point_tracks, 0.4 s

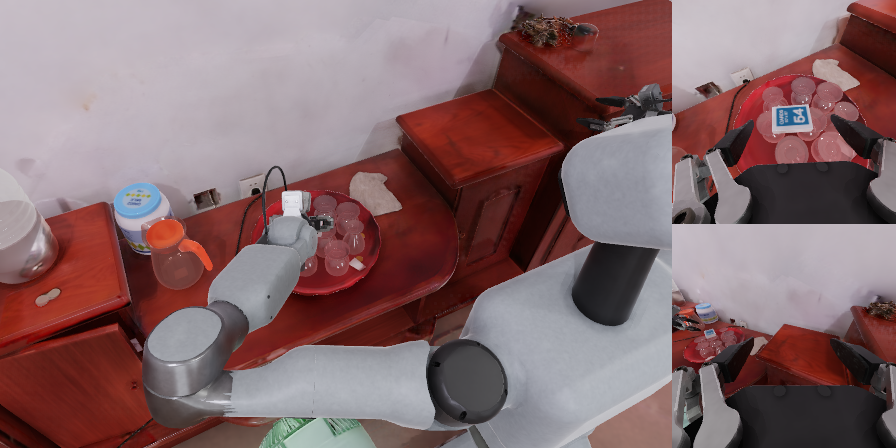R 575 -263 1080, -70 -33 63, 68 -58 45, 100. L -80 -12 1180, 2 -12 99, 100 2 -2, 100. Camera 1053, 0 -65 -76
0: (644.2, 119.6, 1.004)
1: (574.2, 122.3, 1.052)
2: (597.0, 97.8, 1.107)
10: (299.5, 225.1, 1.061)
11: (328.0, 219.7, 1.179)
12: (280.1, 218.8, 1.181)

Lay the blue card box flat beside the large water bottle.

10: (300.6, 225.4, 1.073)
11: (328.8, 220.1, 1.191)
12: (281.5, 219.1, 1.193)
